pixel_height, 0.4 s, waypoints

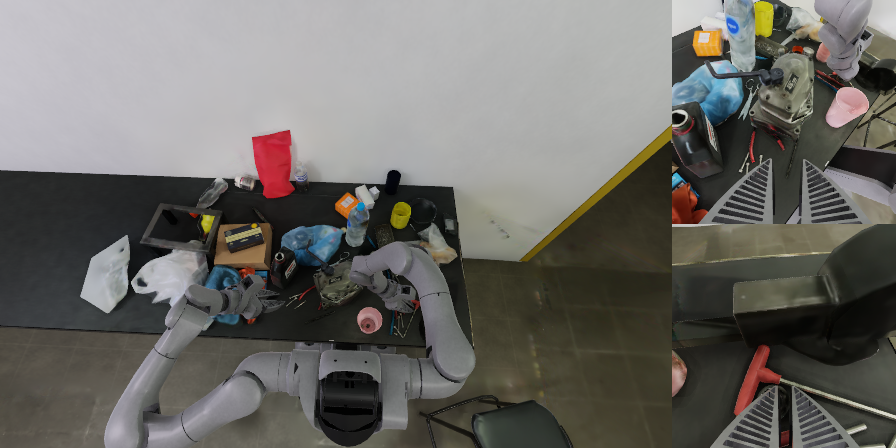R 306 1500 421, 57 82 -11, -19 0 -98, 9. L -200 1194 364, 52 81 27, 60 -12 -79, 26. Camera 1524, 0 88 48, 100 0 0

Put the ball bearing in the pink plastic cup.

R406305055500500500491 L278300330500500500501
